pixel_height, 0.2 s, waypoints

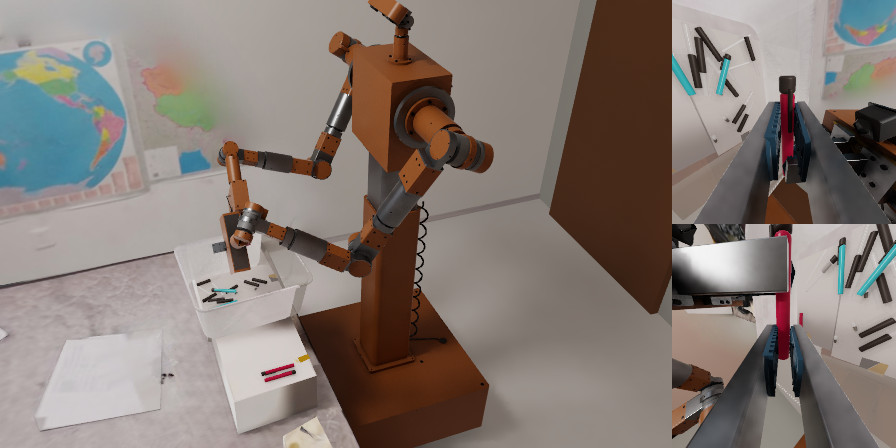R -265 1091 1508, 18 64 -74, -22 76 61, 9. L -303 1092 1479, -27 64 72, -21 -77 61, 9. Base. Camera 1408, 0 56 83, 100 0 0

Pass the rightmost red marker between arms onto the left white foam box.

R244241317500500500510 L230247316500500500491 B500500500
